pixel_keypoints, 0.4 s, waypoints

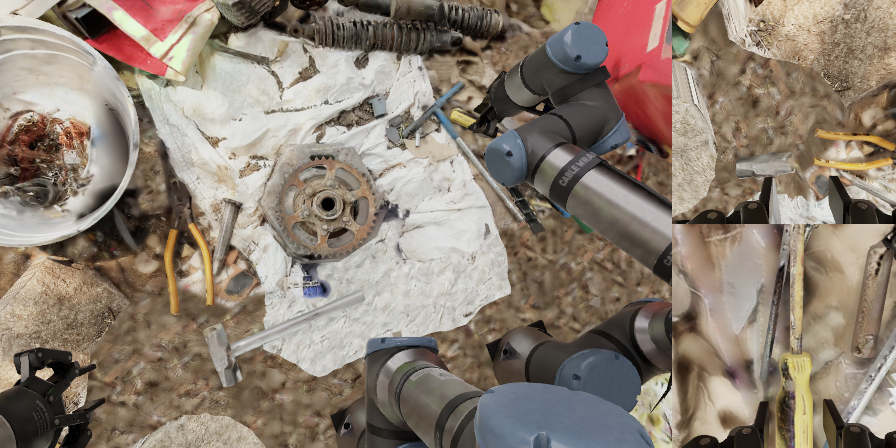R 297 -220 968, -19 12 98, -35 92 -18, 40. L -312 206 582, 6 3 100, -26 -96 4, 42. Camera 899, 19 -12 -98

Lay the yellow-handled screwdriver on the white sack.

R668315516641330513633364515 L184801500249704500260782500
